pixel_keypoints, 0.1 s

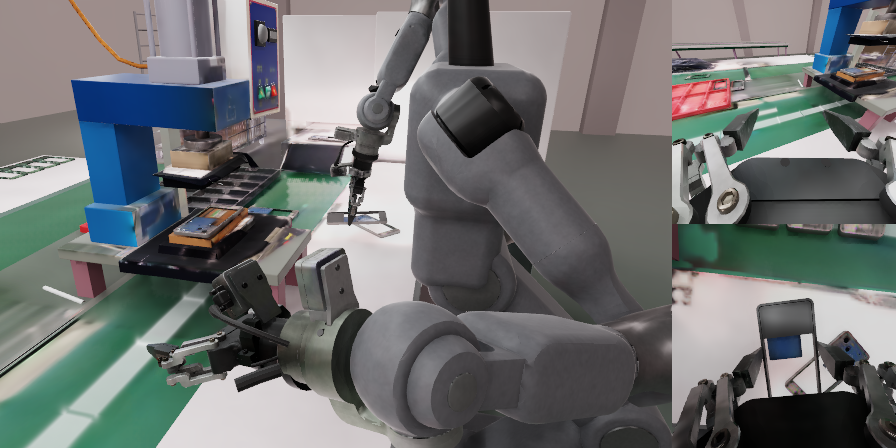R 39 -18 1285, -20 90 40, 2 -40 92, 77. L -172 120 529, -80 4 60, 57 -28 77, 88. Camera 511, 1 -93 -37

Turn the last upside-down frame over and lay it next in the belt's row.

R524429500514499502512481495
